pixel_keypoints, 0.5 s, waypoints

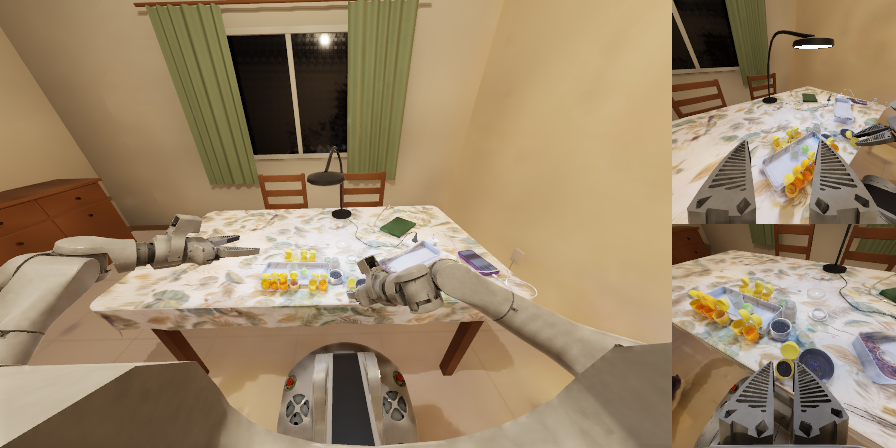R 65 244 685, -31 34 89, 88 -25 40, 36. L -310 70 649, 57 0 82, 79 29 -55, 119. Base. Camera 594, -2 -87 -49

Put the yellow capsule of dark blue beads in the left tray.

R533597502513602506523595499 L372535500 B500500500
